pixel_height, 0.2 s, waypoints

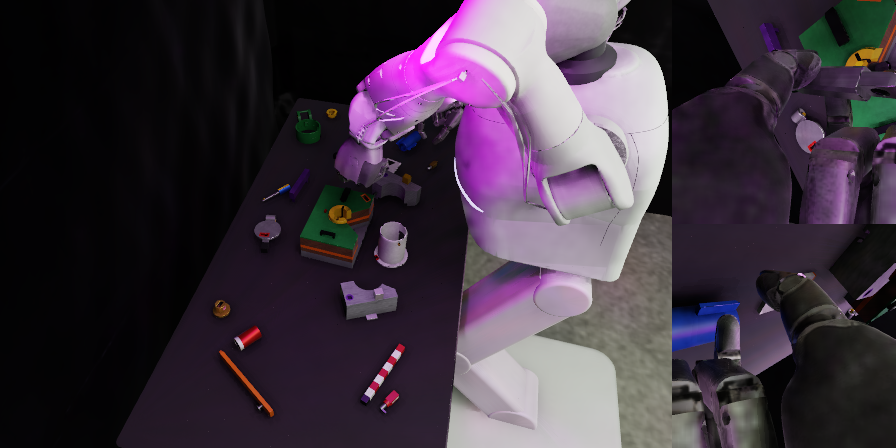R 269 942 1235, -32 87 -37, 64 -9 -77, 26, tips -49 -76 200, -46 -109 198, -28 -77 98, -6 -78 91, 12 -85 82. L 46 745 887, 19 70 69, -26 71 -65, 11, tips -43 87 192, -44 107 193, -26 79 99, -6 81 93, 13 87 83. Camera 994, 0 72 69, 100 0 0

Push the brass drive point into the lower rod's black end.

R435145045503494504503t500500500i500500500 L358164249500500500489t500500500i500500500
